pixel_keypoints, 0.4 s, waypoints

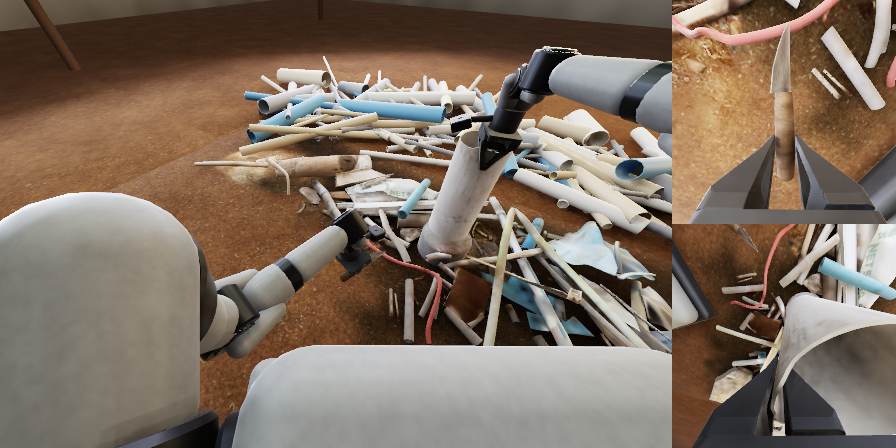R 362 -144 624, -5 74 67, 27 -63 72, 5. L 56 128 744, 21 59 78, 58 56 -59, 24. Base. Camera 762, 1 -69 -72

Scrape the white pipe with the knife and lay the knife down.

R669358538647430537645425528 L490560578502596566498590547 B500500500
